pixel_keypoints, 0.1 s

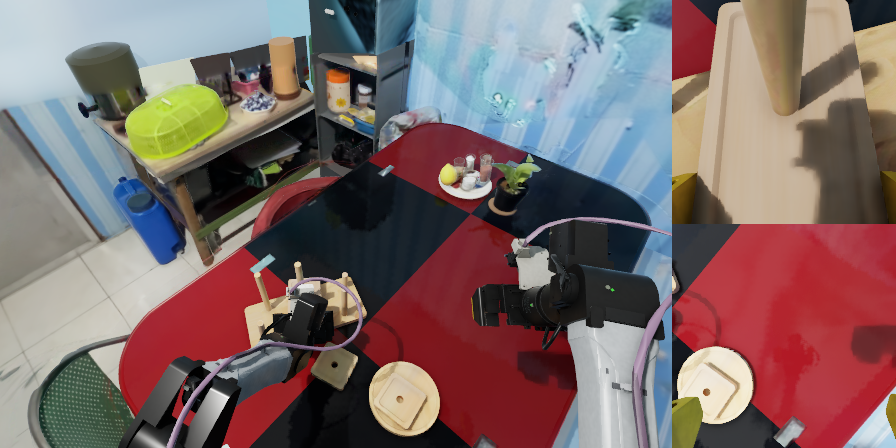R 304 148 610, 2 28 96, 100 2 -3, 94. L -77 233 875, -3 -5 100, 100 -6 3, 85. Camera 852, -3 -69 -72

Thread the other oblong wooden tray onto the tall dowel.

R714621500 L467674515483646512458648515
